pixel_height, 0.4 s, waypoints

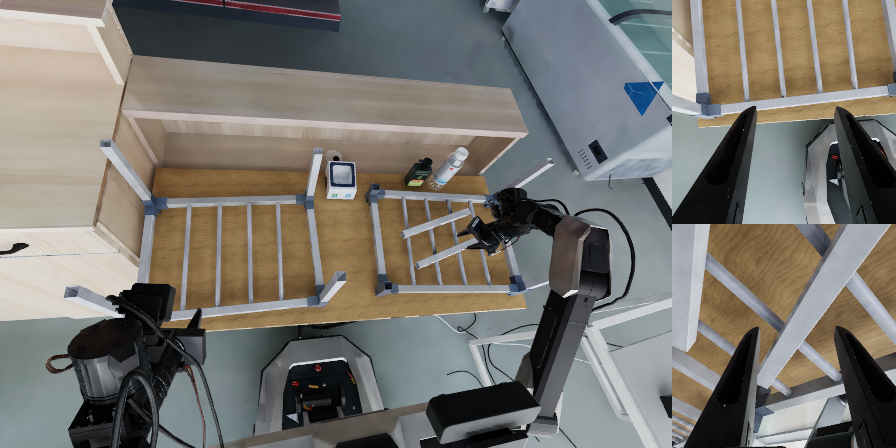R 549 807 356, -23 97 12, 70 24 -67, 43. L -144 528 77, 0 71 71, 100 -1 0, 44. Camera 947, 16 89 42, 98 -18 0

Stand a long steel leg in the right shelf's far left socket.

R456247128470543495502 L181314419500500500499
